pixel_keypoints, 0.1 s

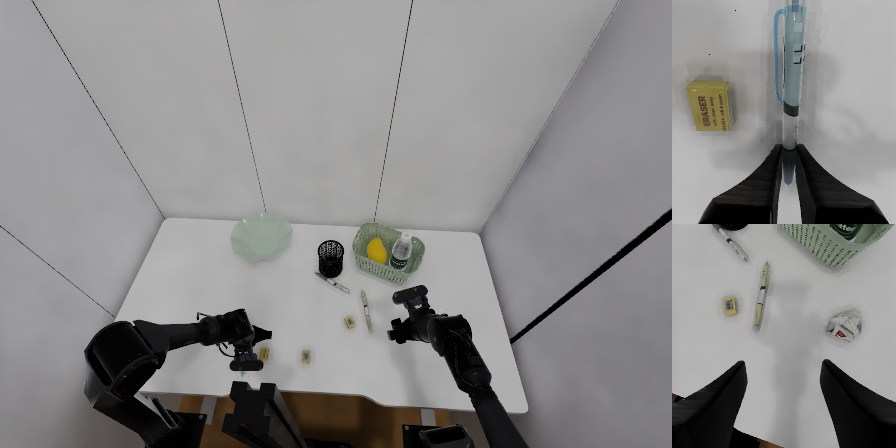R 176 246 811, -15 21 97, 96 -22 20, 59. L -255 329 934, -14 44 88, -99 -5 -13, 10. Camera 965, 2 -63 -78

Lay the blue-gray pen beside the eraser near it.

R591655500555656499586640501 L407664512407672511415673509
